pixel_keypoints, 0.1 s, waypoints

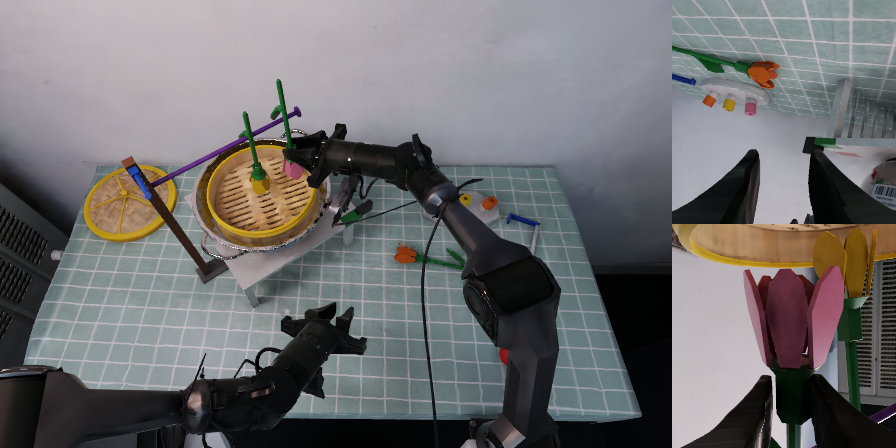R -79 -136 736, -92 -20 33, -35 79 -49, 18. L 7 155 692, 42 -30 86, -91 -16 39, 26. Camera 849, 0 -50 -87

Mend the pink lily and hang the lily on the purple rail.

R516409520459388513454400526 L470692500490628502517639499
